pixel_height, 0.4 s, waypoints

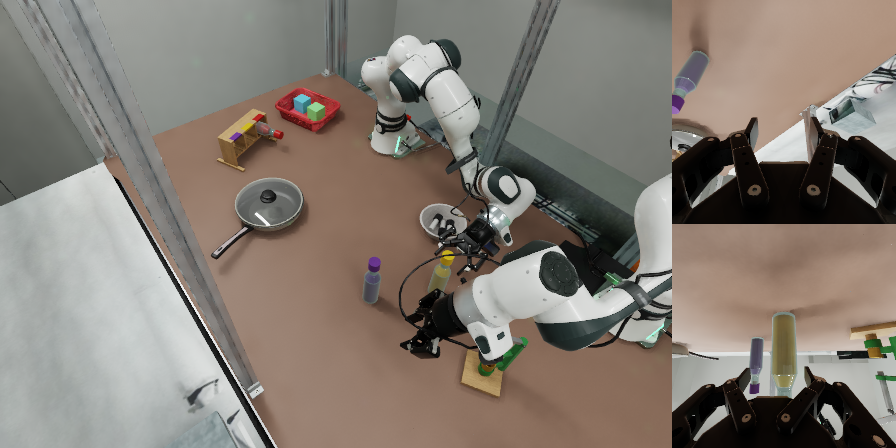R 333 989 681, -74 40 -55, 60 0 -80, 88. L 152 781 365, -49 86 14, -29 -1 -96, 59. Camera 1100, 0 76 65, 100 0 0

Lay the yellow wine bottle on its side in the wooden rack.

R448266121495498505499 L408333319500500500499
